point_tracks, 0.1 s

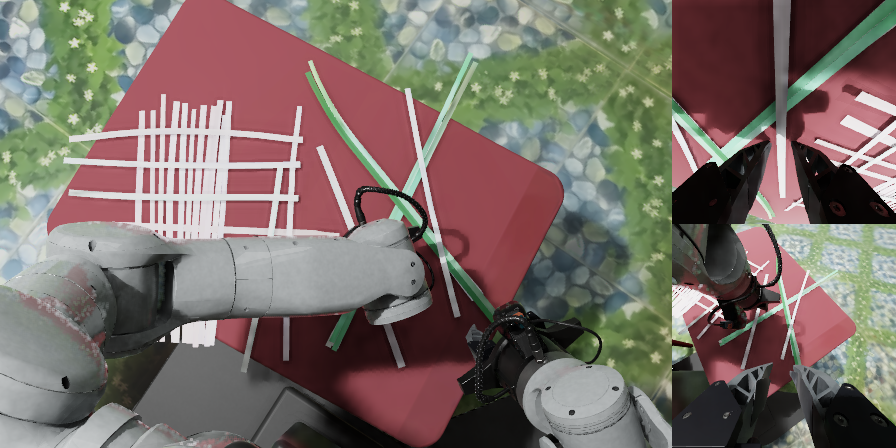R 186 127 1007, -22 -27 94, 90 -44 9, 27. L 30 23 1177, -11 -11 99, -94 34 -7, 23. Camera 1172, 0 -19 -98
0: (534.9, 373.3, 0.894)
1: (473.1, 338.4, 1.004)
2: (507.5, 320.9, 1.009)
10: (369.7, 252.9, 1.058)
11: (342.6, 245.6, 1.175)
12: (371.5, 235.3, 1.178)

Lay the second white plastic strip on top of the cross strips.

0: (534.9, 373.2, 0.894)
1: (472.9, 338.5, 1.004)
2: (507.5, 320.8, 1.009)
10: (369.4, 253.3, 1.061)
11: (342.5, 246.4, 1.178)
12: (371.7, 235.9, 1.181)
